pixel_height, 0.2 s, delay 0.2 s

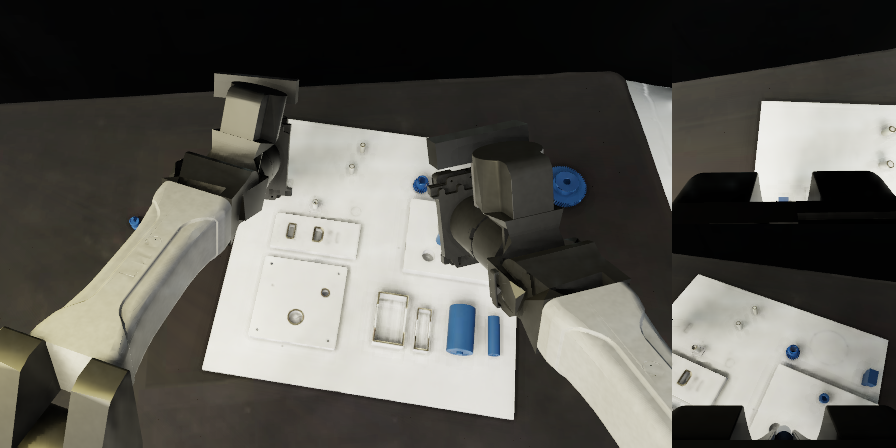R 141 628 286, -17 70 69, 97 0 24, 13. L -86 688 392, 7 72 69, 99 1 -10, 6. Camera 735, 1 91 42, 100 -1 0

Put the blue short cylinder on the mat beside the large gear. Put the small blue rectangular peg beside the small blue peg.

R508252109496519499487 L216174081504492500494
